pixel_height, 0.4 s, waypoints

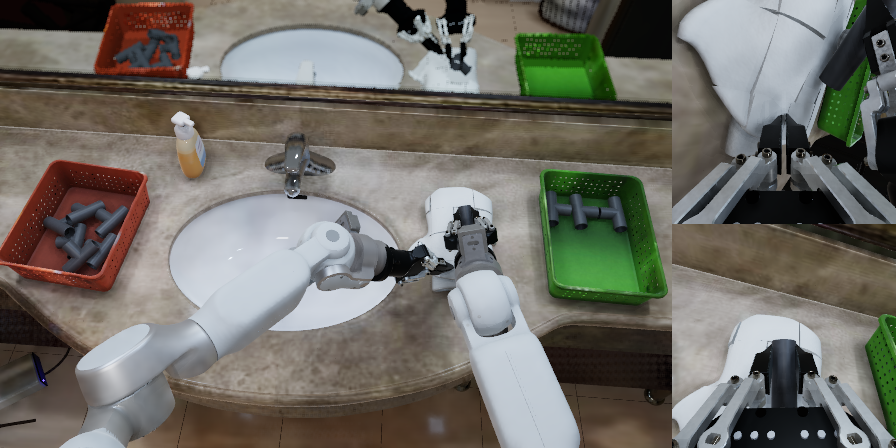R 250 915 641, 10 45 89, 97 -24 1, 23. L 217 964 544, 80 55 25, 52 -83 18, 5. Camera 1001, 0 83 56, 100 0 0

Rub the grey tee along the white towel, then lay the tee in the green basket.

R464184076500499500493 L445270028500500503501
